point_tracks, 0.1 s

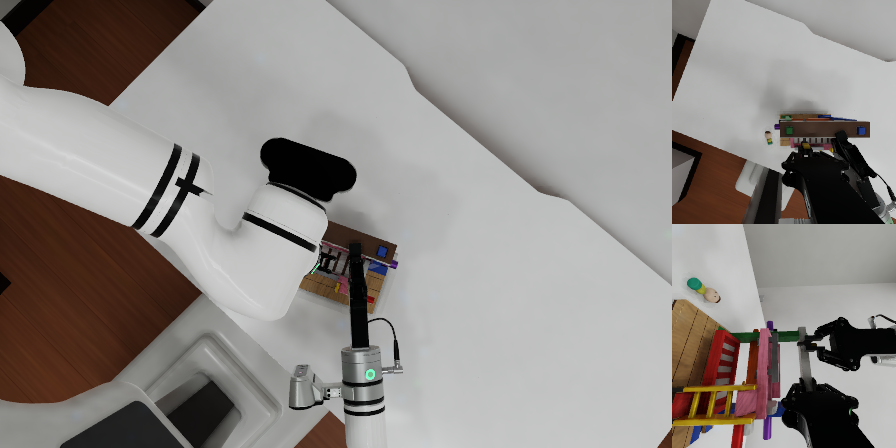R 28 39 646, -5 -99 13, 0 -13 -99, 16. L -46 46 641, -1 10 99, 94 33 -2, 13. Camera 843, 0 -13 -99
0: (359.4, 334.9, 0.631)
1: (354.4, 251.7, 0.664)
2: (355.5, 250.0, 0.629)
10: (298.7, 252.7, 0.521)
11: (315.4, 259.7, 0.640)
12: (293.6, 252.0, 0.641)

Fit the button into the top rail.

0: (359.4, 334.9, 0.631)
1: (354.7, 251.3, 0.656)
2: (355.3, 250.4, 0.636)
10: (301.0, 247.9, 0.522)
11: (312.8, 254.1, 0.641)
12: (299.8, 249.6, 0.642)
